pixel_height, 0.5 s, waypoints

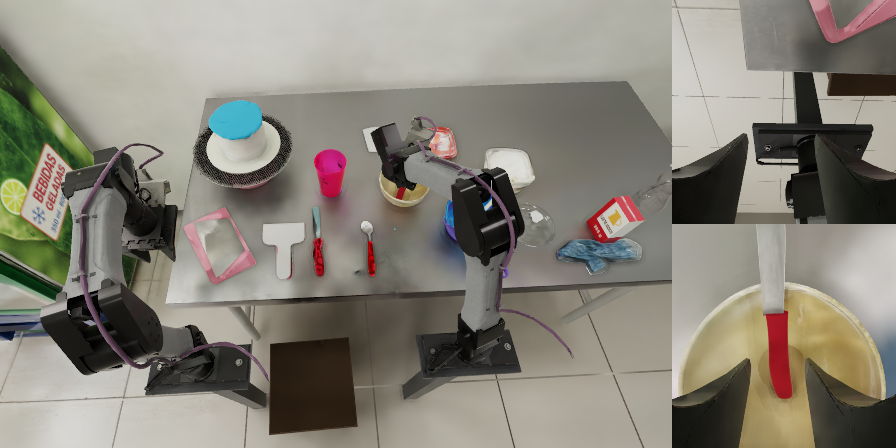R 199 813 645, 40 67 62, 84 -1 -54, 41. L -380 710 349, -1 99 13, 100 0 7, 50. Camera 890, 0 86 52, 100 0 0

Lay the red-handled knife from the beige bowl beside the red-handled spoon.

R407177056498499500499 L161255179500500500499
